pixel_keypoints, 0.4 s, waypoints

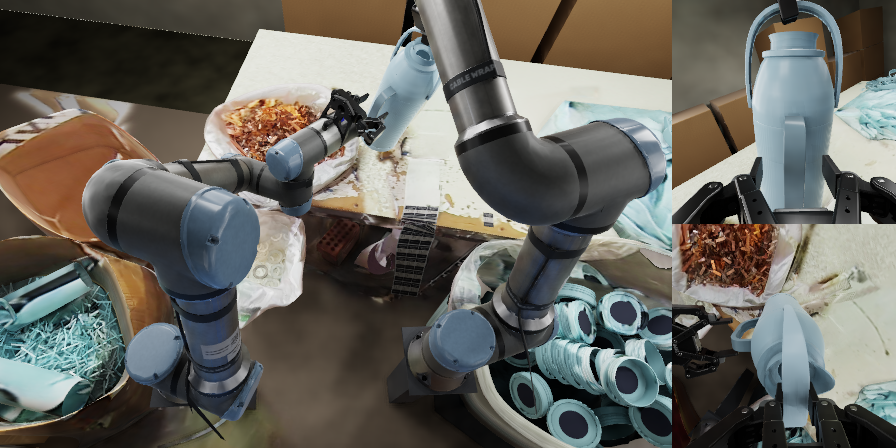R 202 -403 824, 0 50 87, 74 -59 33, 25. L 95 -284 932, 66 -53 54, 68 72 -12, 63. Camera 998, 0 -49 -87

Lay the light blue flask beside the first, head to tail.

R607138500591223506596217495 L510351507552339507531307506
